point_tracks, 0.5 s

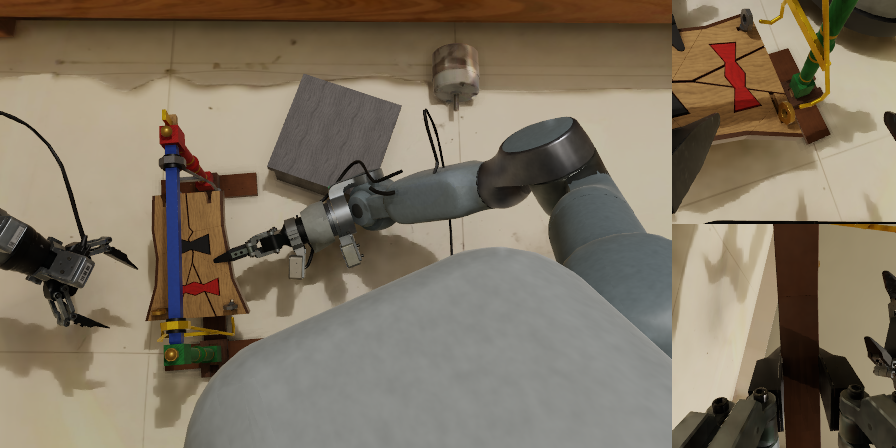R -204 62 1043, -95 33 0, 3 6 -100, 20. L -337 118 935, 59 47 65, -32 88 -35, 99. Camera 1203, 0 -22 -98
0: (284.8, 236.6, 1.044)
1: (222.5, 257.4, 1.063)
2: (218.8, 260.2, 1.023)
10: (55.2, 266.0, 0.857)
11: (106.5, 333.7, 0.914)
12: (139.8, 264.2, 0.956)

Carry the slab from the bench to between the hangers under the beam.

0: (285.7, 242.1, 1.047)
1: (222.5, 263.9, 1.054)
2: (220.9, 265.3, 1.034)
10: (55.2, 266.0, 0.857)
11: (106.3, 334.0, 0.914)
12: (139.8, 264.0, 0.956)
